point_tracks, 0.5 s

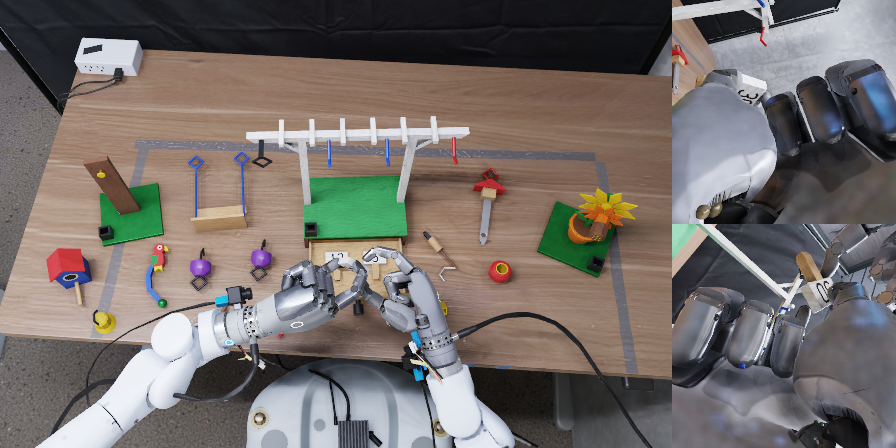R 45 76 979, -94 -34 4, -34 89 -32, 27, tips -46 -148 234, -43 -182 235, -20 -146 137, 1 -146 132, 19 -154 122. L 15 65 969, 49 -74 47, 72 4 -69, 25, tips -33 153 231, -34 189 234, -8 146 136, 12 148 131, 31 153 121. Camera 1133, 0 -43 -90
0: (431.7, 294.9, 0.973)
1: (367.8, 257.0, 0.986)
2: (358.7, 282.9, 0.971)
3: (-0.046, -0.148, 0.234)
4: (-0.043, -0.182, 0.235)
5: (-0.020, -0.146, 0.137)
6: (0.001, -0.146, 0.132)
7: (0.019, -0.154, 0.122)
10: (307.8, 323.4, 0.913)
11: (355.2, 264.9, 0.954)
12: (335.0, 262.6, 0.985)
13: (-0.033, 0.153, 0.231)
14: (-0.034, 0.189, 0.234)
15: (-0.008, 0.146, 0.136)
16: (0.012, 0.148, 0.131)
17: (0.031, 0.153, 0.121)

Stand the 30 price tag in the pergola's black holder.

0: (428.9, 293.4, 0.973)
1: (364.9, 256.3, 0.985)
2: (356.2, 280.7, 0.971)
10: (307.8, 323.5, 0.913)
11: (349.4, 264.3, 0.962)
12: (340.5, 263.3, 0.976)
13: (-0.033, 0.153, 0.232)
